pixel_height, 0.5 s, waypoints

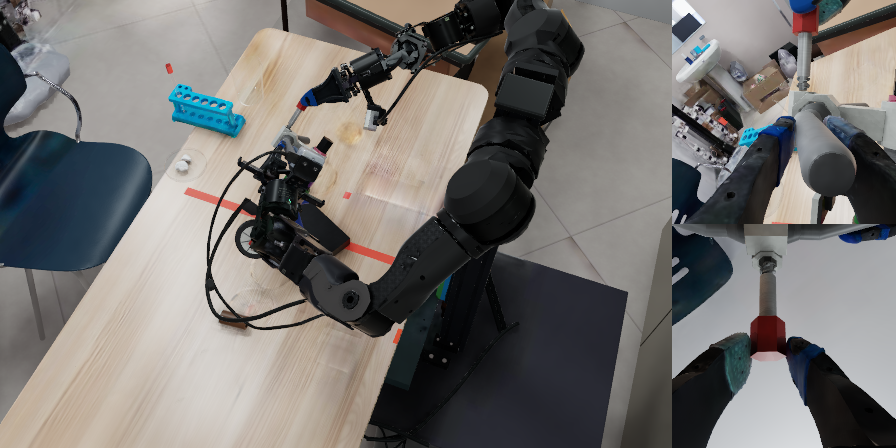R -53 931 885, -90 34 -26, -2 -65 -76, 19. L -85 958 800, 5 8 100, 81 59 -9, 15. Camera 1240, 0 83 56, 100 0 0

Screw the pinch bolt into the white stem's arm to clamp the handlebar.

R303104306500500500481 L286149282500500500485
